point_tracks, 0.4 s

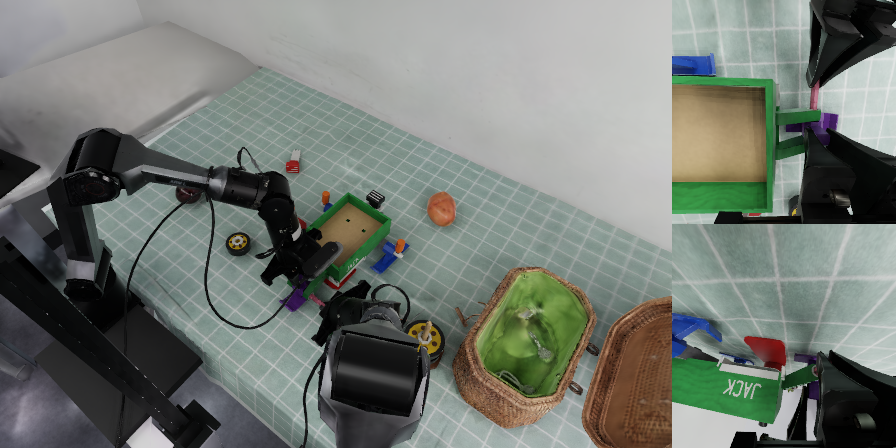R -16 167 871, -38 9 92, -64 69 -33, 9. L -72 109 877, 13 69 71, -65 60 -46, 18. Camera 826, -1 -62 -79
0: (353.5, 315.1, 0.761)
1: (332.9, 303.2, 0.876)
2: (323.3, 314.5, 0.867)
10: (287.3, 238.7, 0.791)
11: (293.1, 285.2, 0.868)
12: (306.3, 272.7, 0.886)

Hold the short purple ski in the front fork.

0: (347.8, 311.7, 0.764)
1: (326.8, 302.0, 0.878)
2: (320.1, 309.8, 0.871)
10: (287.3, 238.7, 0.792)
11: (295.5, 283.0, 0.871)
12: (303.9, 275.0, 0.883)
